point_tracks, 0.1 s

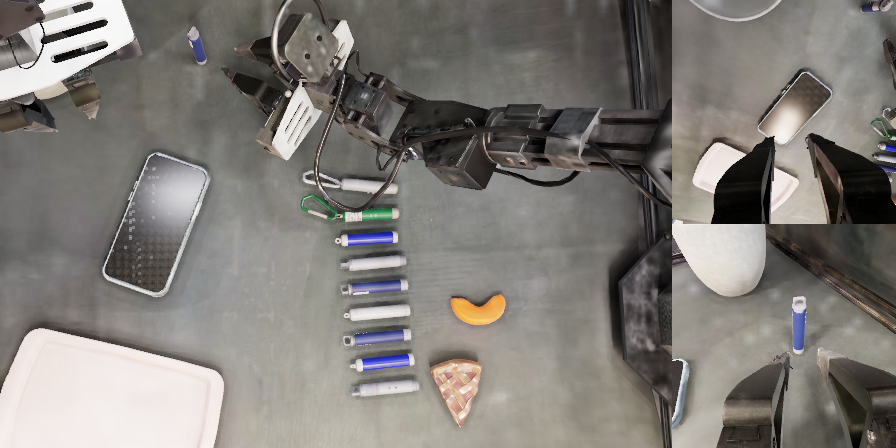R -107 -176 678, -85 -39 35, 46 -87 18, 19. L -218 -91 505, -9 15 98, 92 -36 14, 25. Camera 701, 7 -16 -98
0: (331.4, 96.6, 0.635)
1: (228.7, 76.7, 0.674)
2: (246.2, 47.5, 0.681)
10: (2.1, 48.4, 0.387)
11: (93.7, 103.0, 0.509)
12: (39.2, 121.3, 0.502)

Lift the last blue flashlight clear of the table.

0: (331.1, 95.7, 0.635)
1: (228.4, 75.5, 0.674)
2: (245.7, 46.6, 0.681)
10: (2.3, 48.5, 0.387)
11: (94.5, 102.9, 0.509)
12: (38.7, 121.7, 0.502)
